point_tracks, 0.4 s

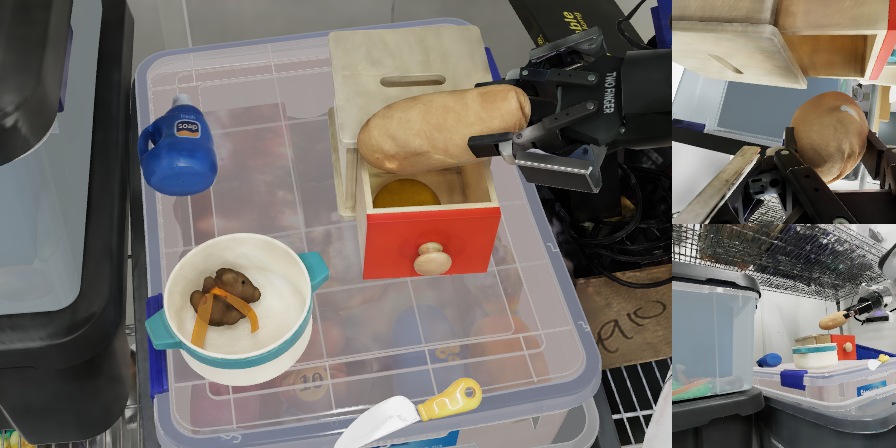R 120 -85 833, -89 7 44, -17 86 -48, 45. Camera 1030, 0 -62 -79
0: (637.9, 100.4, 0.780)
1: (489.2, 86.6, 0.848)
2: (481.3, 152.6, 0.817)

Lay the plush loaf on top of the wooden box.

0: (621.0, 72.6, 0.809)
1: (476.8, 58.5, 0.865)
2: (468.8, 77.5, 0.849)
